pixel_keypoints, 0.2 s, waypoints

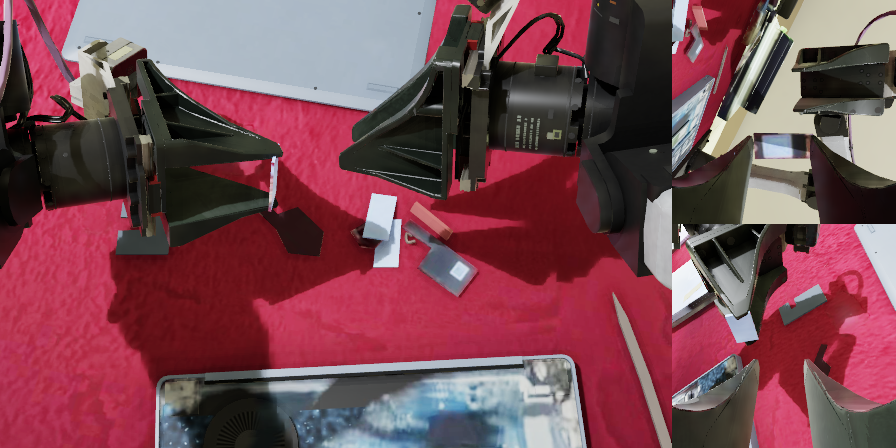R 18 -59 621, -96 -12 25, 27 -59 76, 33. L -54 -36 623, 93 -16 32, 10 -74 -66, 42. Camera 702, -2 -35 -94

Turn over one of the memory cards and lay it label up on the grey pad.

R686404432512378514554342500 L202448450376389530345442519
